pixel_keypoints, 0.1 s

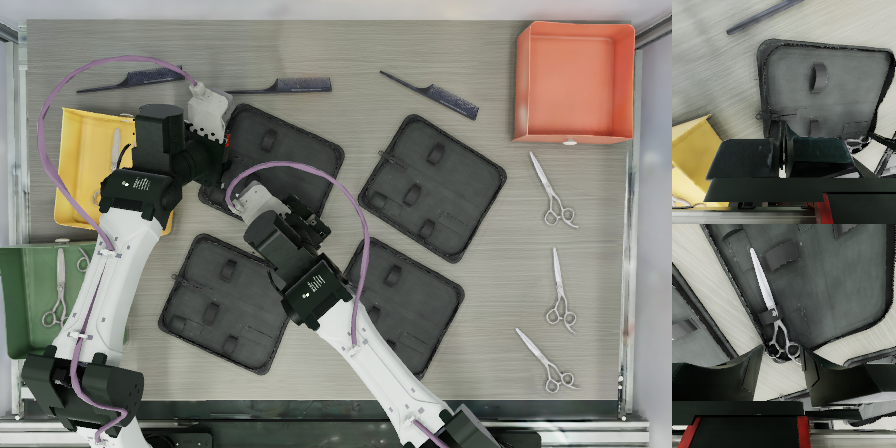R -76 11 820, -30 -42 86, 72 -68 -8, 56. L -198 -115 817, 36 -41 84, 90 40 -19, 0. Camera 844, 2 3 -100

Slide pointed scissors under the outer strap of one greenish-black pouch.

R472559504443532505470493506 L352440516398413516389407516
